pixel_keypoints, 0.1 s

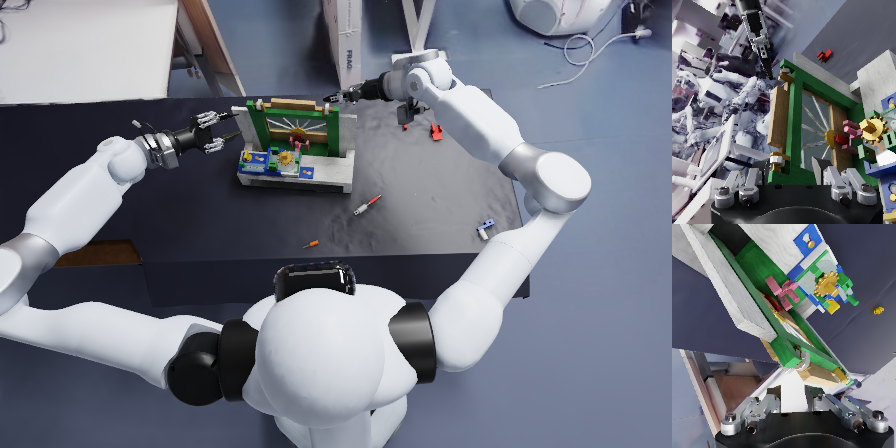R -19 -337 1068, -78 -5 62, -57 48 -67, 25. L -257 -259 1031, 72 -41 56, 4 83 55, 45. Camera 1167, -1 -34 -94

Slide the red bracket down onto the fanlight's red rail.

R535304495506312502493316496 L359371500404371502399331498
